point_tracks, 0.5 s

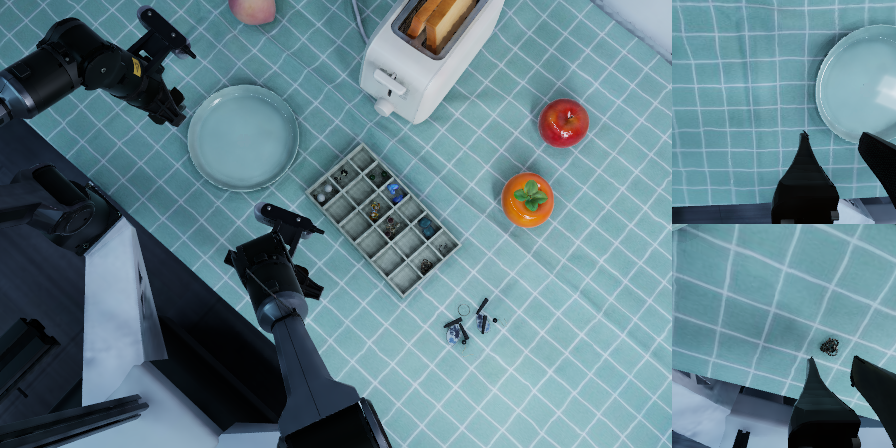R -87 86 989, 0 21 98, 93 36 -8, 35. L -252 -188 961, 16 2 99, 72 68 -13, 49. Camera 1030, -1 -19 -98
0: (270.9, 269.8, 0.871)
1: (262.5, 274.0, 0.991)
2: (295.5, 287.3, 0.986)
10: (126.4, 77.2, 0.843)
11: (181.5, 112.0, 0.957)
12: (149.7, 81.7, 0.966)

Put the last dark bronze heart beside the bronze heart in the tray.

0: (272.9, 267.8, 0.877)
1: (264.5, 272.6, 0.997)
2: (298.1, 285.9, 0.992)
10: (126.4, 77.2, 0.843)
11: (181.7, 112.4, 0.957)
12: (149.3, 81.5, 0.966)
